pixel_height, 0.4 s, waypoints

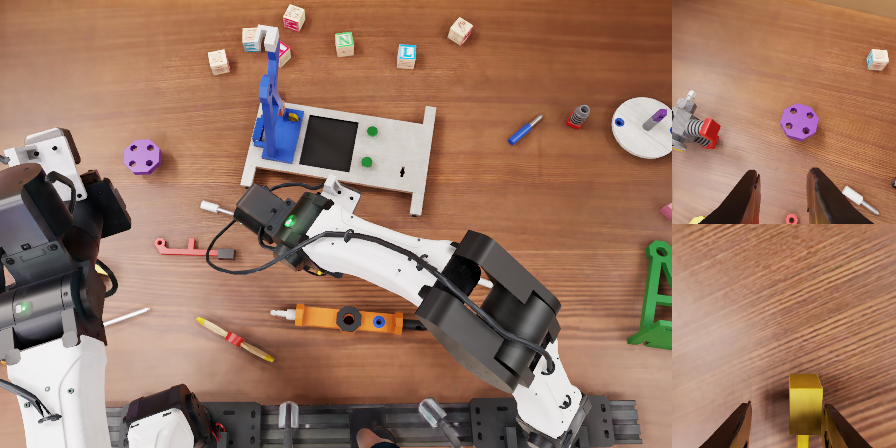R -26 866 232, 10 96 25, 91 1 -40, 35. L -314 644 255, -24 61 76, 95 -1 31, 25. Camera 886, -1 95 30, 100 1 0

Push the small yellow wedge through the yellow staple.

R331246016498500498499 L086183243500499500501
